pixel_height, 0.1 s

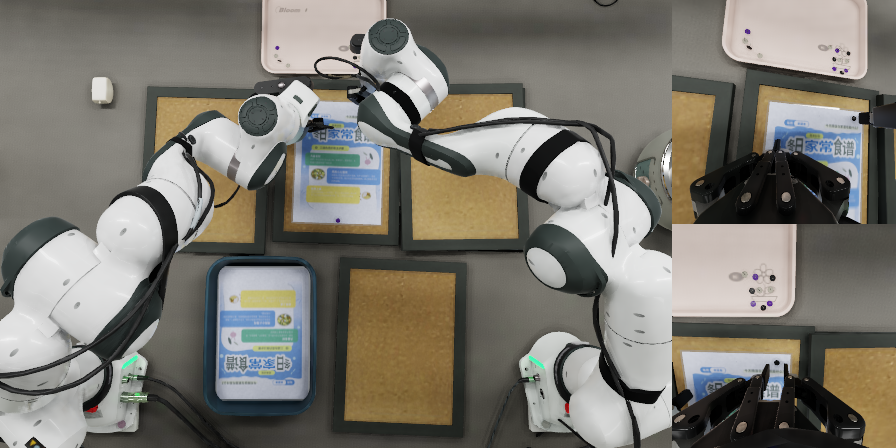R 96 1216 395, 1 100 -1, 100 -1 0, 27. L -72 1228 339, 17 96 21, 98 -18 7, 0. Camera 1267, 0 100 9, 100 0 0

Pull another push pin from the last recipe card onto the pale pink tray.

R375105047500500500499 L303130038500500500500
